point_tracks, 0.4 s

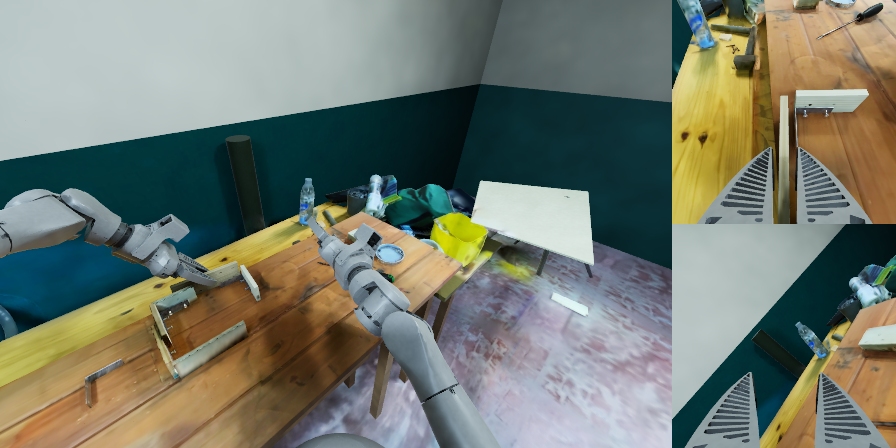R -38 17 770, -36 -39 85, 66 54 53, 83. L -363 152 772, 44 52 73, 58 46 -68, 29. Base. Camera 597, 1 -83 -55
0: (338.4, 249.7, 0.668)
1: (309.8, 220.1, 0.742)
2: (334.6, 239.2, 0.797)
10: (171.1, 259.7, 0.684)
11: (210.8, 282.7, 0.755)
12: (206.4, 272.5, 0.789)
base: (0.000, 0.000, 0.000)

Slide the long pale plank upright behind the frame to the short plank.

0: (338.3, 249.8, 0.668)
1: (309.7, 220.1, 0.742)
2: (334.7, 239.3, 0.797)
10: (164.8, 252.0, 0.666)
11: (206.4, 276.3, 0.736)
12: (202.1, 265.9, 0.770)
